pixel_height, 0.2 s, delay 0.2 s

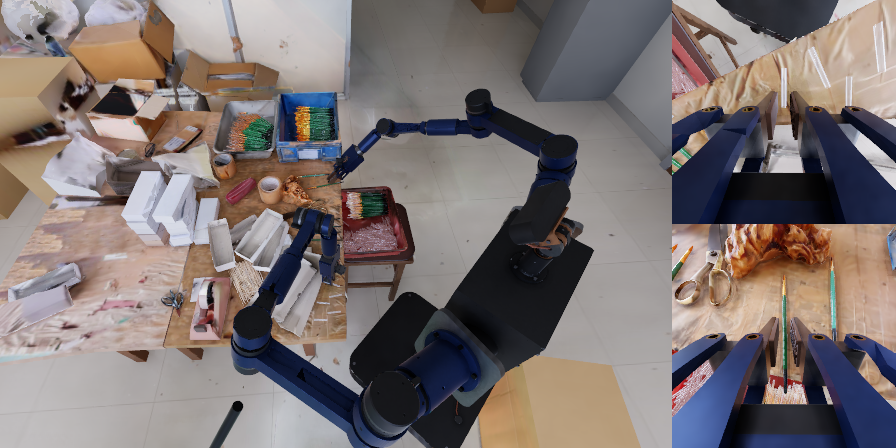R -30 1042 1029, -65 74 -16, -24 -1 97, 13. L -26 1046 534, 0 100 -1, -35 0 -94, 13. Camera 1077, -1 80 60, 100 1 0

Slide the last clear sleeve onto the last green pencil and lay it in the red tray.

R331180030500500500501 L331281026500501500501
